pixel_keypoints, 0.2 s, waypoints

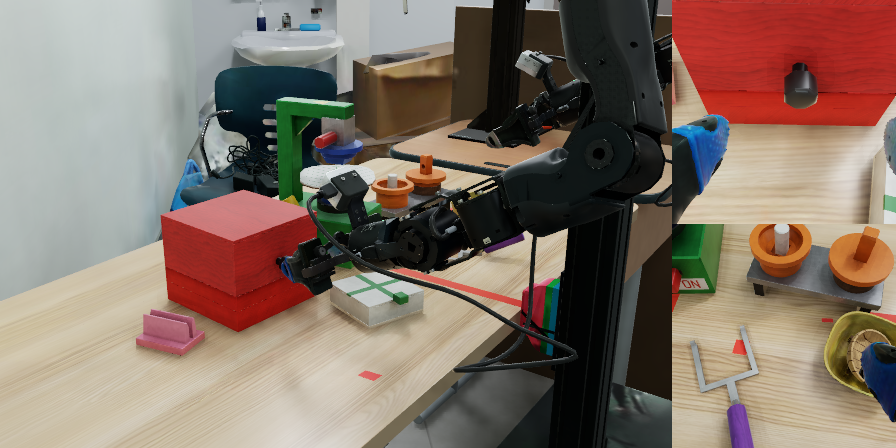R 258 -139 1198, -76 34 55, 47 -30 83, 94. L -32 45 966, -69 15 71, 67 -27 70, 76. Camera 470, -1 -94 -34

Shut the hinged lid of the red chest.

R734320499651381498673358501 L549474469509479480446515464
